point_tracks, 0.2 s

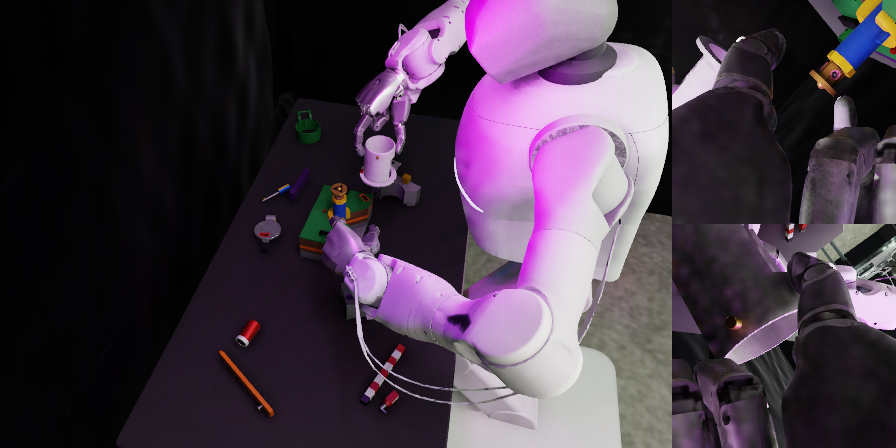R 96 -162 1146, 3 96 29, 100 -5 4, 64, tips -58 -56 203, -55 -134 202, -28 -77 98, -6 -78 91, 12 -85 82. L 46 10 1143, 27 -21 94, -95 -17 24, 54, tips -53 66 198, -52 129 199, -26 79 99, -6 81 93, 13 87 83. Camera 994, 0 -69 -72
0: (379.7, 92.2, 1.111)
1: (360.8, 150.0, 1.144)
2: (399.5, 148.4, 1.148)
3: (-0.058, -0.056, 0.203)
4: (-0.055, -0.134, 0.202)
5: (-0.028, -0.077, 0.098)
6: (-0.006, -0.078, 0.091)
7: (0.012, -0.085, 0.082)
10: (342.6, 241.9, 1.030)
11: (340.9, 225.6, 1.152)
12: (373.8, 231.6, 1.134)
13: (-0.053, 0.066, 0.198)
14: (-0.052, 0.129, 0.199)
15: (-0.026, 0.079, 0.099)
16: (-0.006, 0.081, 0.093)
17: (0.013, 0.087, 0.083)

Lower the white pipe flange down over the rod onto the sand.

0: (361.1, 97.1, 1.124)
1: (351.2, 153.5, 1.158)
2: (370.3, 153.3, 1.158)
10: (342.5, 241.9, 1.030)
11: (340.4, 225.6, 1.152)
12: (374.1, 231.6, 1.134)
13: (-0.053, 0.067, 0.198)
14: (-0.051, 0.129, 0.199)
